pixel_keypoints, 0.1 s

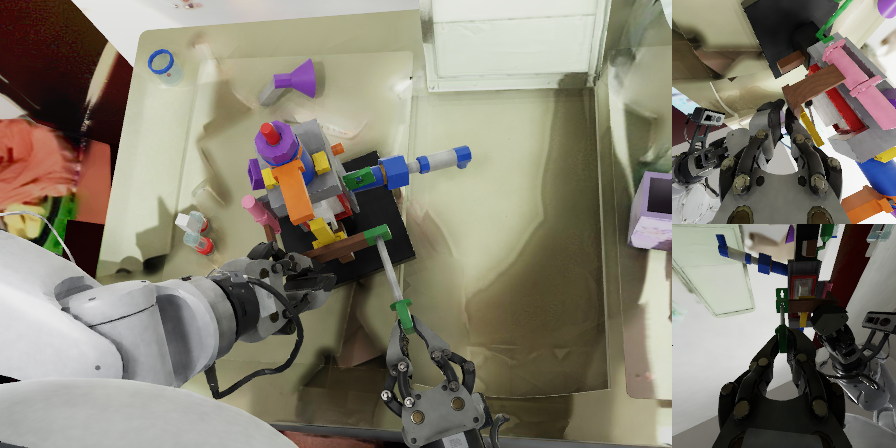R 71 100 724, -29 -89 36, -94 34 9, 10. L -24 48 756, 59 -20 78, -23 -97 -8, 0. Camera 847, -23 -33 -92

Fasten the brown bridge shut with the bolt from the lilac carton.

R611822503580639503560648502 L396620500
